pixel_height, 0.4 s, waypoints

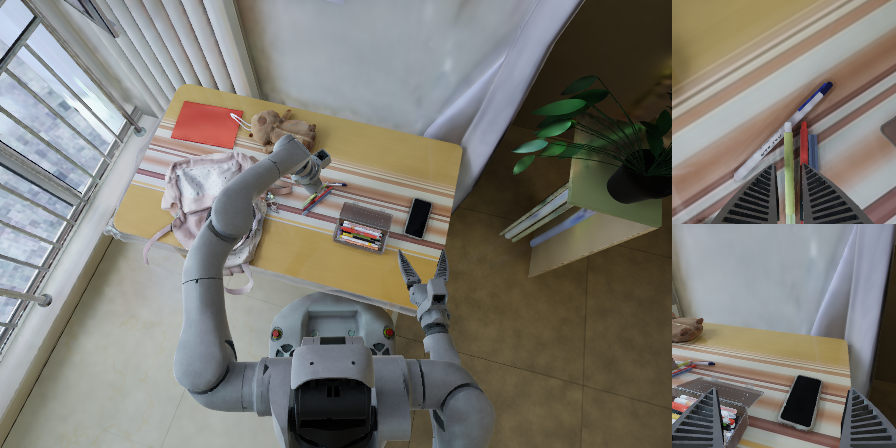R 264 1079 286, 0 38 93, 100 -1 1, 119. L -58 1243 569, 15 98 15, 69 1 -72, 22. Camera 1277, 1 94 33, 100 -1 0

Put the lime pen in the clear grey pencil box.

L317191022500500500501
